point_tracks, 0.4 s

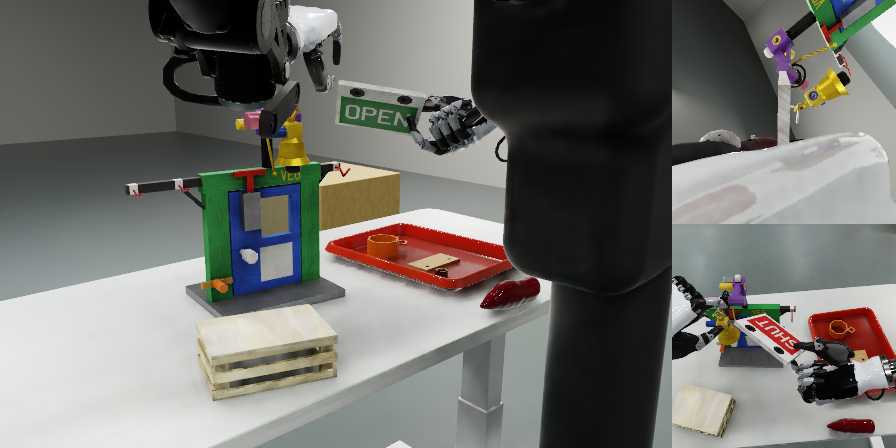R 105 -160 913, -99 -14 3, -14 92 -37, 7, tips -29 110 191, -38 152 214, -42 112 160, -63 117 152, -84 123 145. L -2 -210 845, 44 43 79, 16 -90 40, 24, tips 22 120 188, 24 181 198, 32 129 148, 54 134 141, 75 138 136. Camera 391, 0 -97 -25
0: (488.0, 126.4, 0.910)
1: (408.0, 107.7, 0.918)
2: (406.2, 123.4, 0.908)
3: (-0.029, 0.110, 0.191)
4: (-0.038, 0.152, 0.214)
5: (-0.042, 0.112, 0.160)
6: (-0.063, 0.117, 0.152)
7: (-0.084, 0.123, 0.145)
10: (291.5, 8.7, 0.750)
11: (337.3, 57.8, 0.854)
12: (332.3, 83.4, 0.836)
13: (0.022, 0.120, 0.188)
14: (0.024, 0.181, 0.198)
15: (0.032, 0.129, 0.148)
16: (0.054, 0.134, 0.141)
17: (0.075, 0.138, 0.136)

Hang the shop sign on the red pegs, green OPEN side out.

0: (488.0, 126.4, 0.910)
1: (407.8, 109.7, 0.917)
2: (406.5, 121.3, 0.909)
10: (300.3, 22.3, 0.772)
11: (345.0, 65.8, 0.877)
12: (339.5, 94.5, 0.858)
13: (0.023, 0.120, 0.188)
14: (0.024, 0.180, 0.198)
